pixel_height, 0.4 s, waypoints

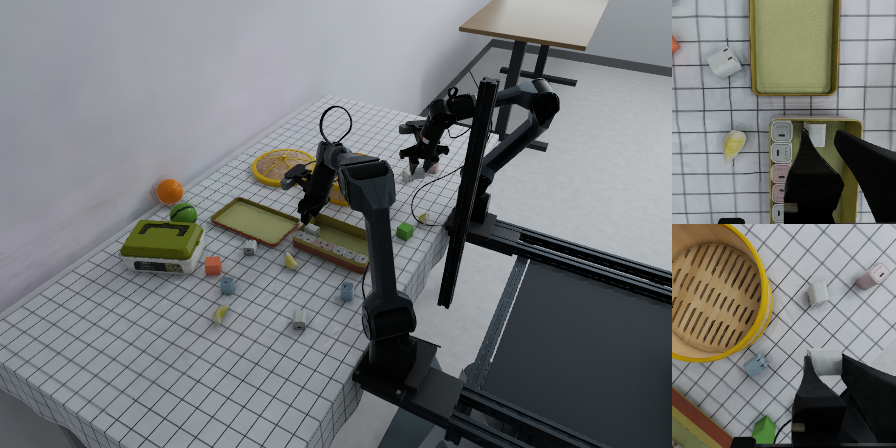R 252 768 1268, -9 95 29, 97 2 23, 34. L -68 801 1072, -28 95 15, 50 1 87, 35. Camera 875, 0 61 79, 100 -1 0

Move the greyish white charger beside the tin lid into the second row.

R382162152500466501488 L275208118502471499513
